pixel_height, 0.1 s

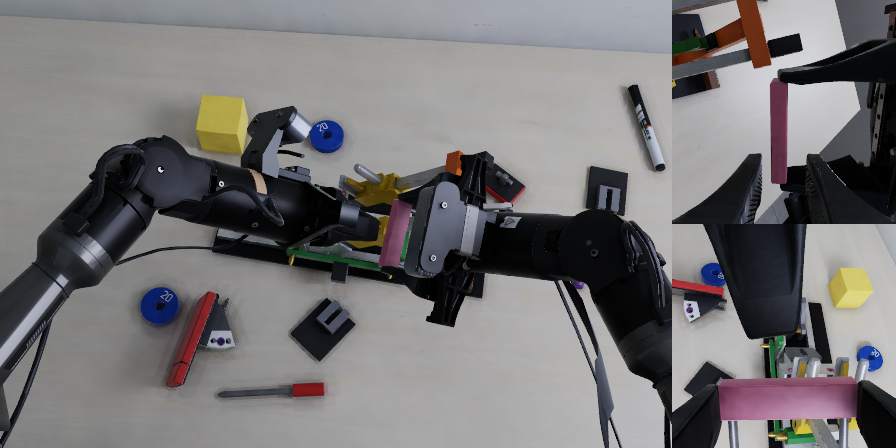R 69 691 294, -67 66 35, 23 -25 94, 71. L 19 666 293, 81 59 5, 57 -75 -34, 25. Camera 951, 0 91 41, 100 0 0

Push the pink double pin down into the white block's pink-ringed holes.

R404235260500500500459 L365228275501500498501
